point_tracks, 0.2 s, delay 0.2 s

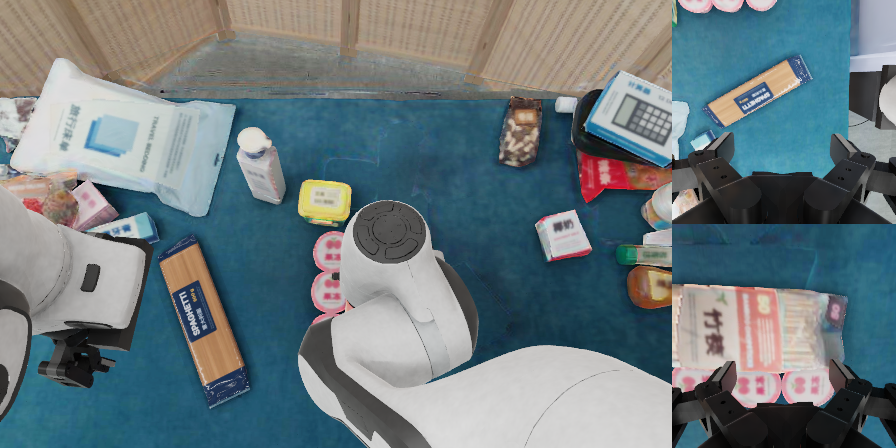R 47 127 779, -1 37 93, 0 93 -37, 85. L -243 106 555, 0 37 93, -9 92 -37, 85. Camera 873, 1 -36 -93
0: (372.1, 286.3, 0.667)
1: (365.5, 273.1, 0.798)
2: (366.7, 340.2, 0.760)
10: (60.1, 292.9, 0.443)
11: (102.6, 369.0, 0.535)
12: (126.9, 274.2, 0.574)

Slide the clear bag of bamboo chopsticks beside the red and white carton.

0: (330.1, 266.2, 0.713)
1: (331.0, 256.3, 0.844)
2: (329.0, 319.0, 0.806)
